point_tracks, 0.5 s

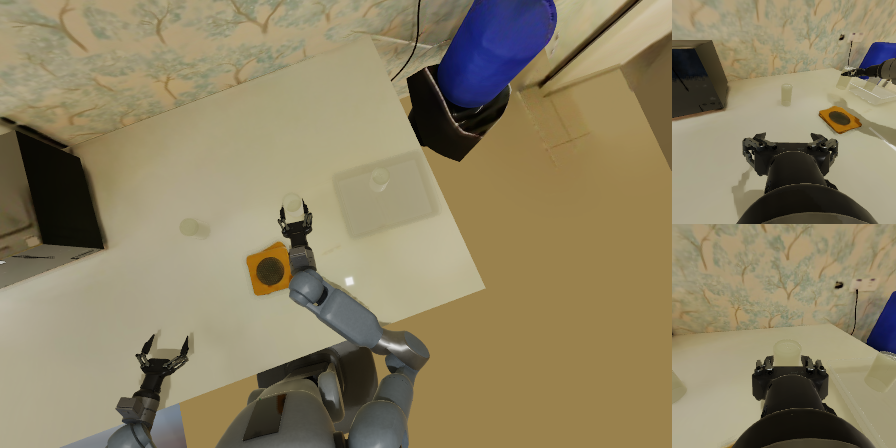R -139 -66 1133, -19 -83 52, 98 -21 3, 62. L -507 341 1084, 5 -72 69, 100 4 -3, 103. Camera 1273, 0 -13 -99
0: (297.9, 235.1, 1.071)
1: (280.3, 206.0, 1.132)
2: (305.3, 200.8, 1.134)
10: (155.7, 374.5, 1.001)
11: (191.0, 335.8, 1.082)
12: (151.5, 333.9, 1.085)

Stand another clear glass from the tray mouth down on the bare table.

0: (259.8, 228.7, 1.101)
1: (245.9, 201.9, 1.162)
2: (257.5, 197.4, 1.163)
